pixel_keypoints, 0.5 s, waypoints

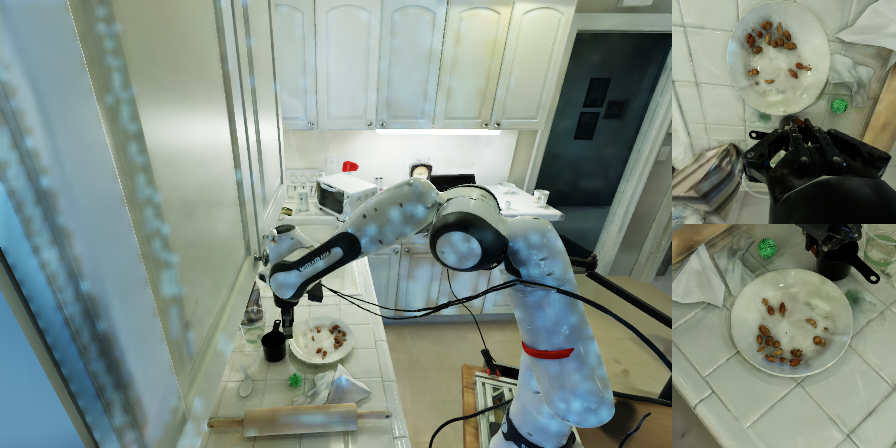R -141 326 971, -1 91 41, 11 41 -91, 20. Camera 792, 0 -91 -41

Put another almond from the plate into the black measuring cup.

R437625510441668500440675519
